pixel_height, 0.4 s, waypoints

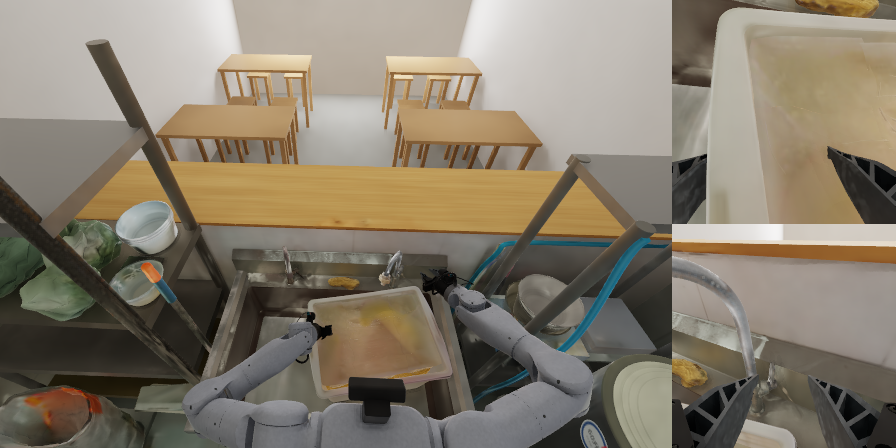R 365 985 698, -33 39 86, 93 0 36, 39. L -69 1166 534, 17 85 50, 98 -18 -2, 83. Camera 1457, 0 71 70, 100 0 0

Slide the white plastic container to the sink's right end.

R426272473500500501501 L328332295499505493500
